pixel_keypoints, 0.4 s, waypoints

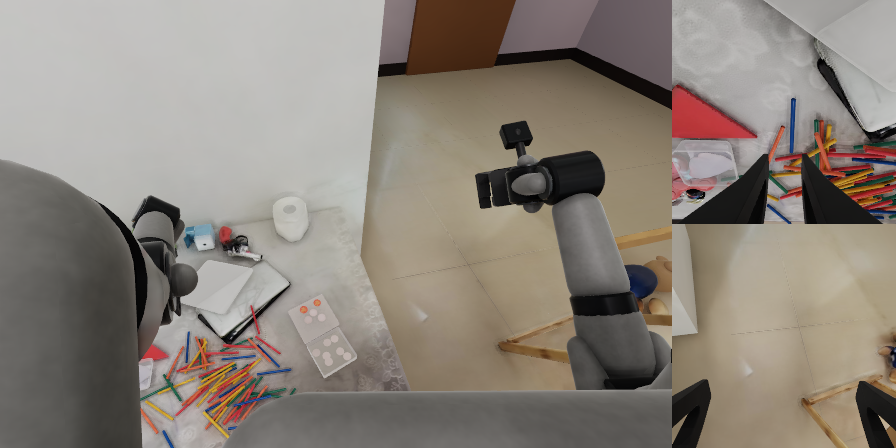R 343 -76 675, 14 -6 99, 98 -16 -15, 89. L -357 193 727, 4 80 60, 97 -17 18, 20. Base. Camera 749, 1 -70 -71

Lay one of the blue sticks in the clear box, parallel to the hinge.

R693439500639451500696437500 L319581512348631518332636520 B500500500
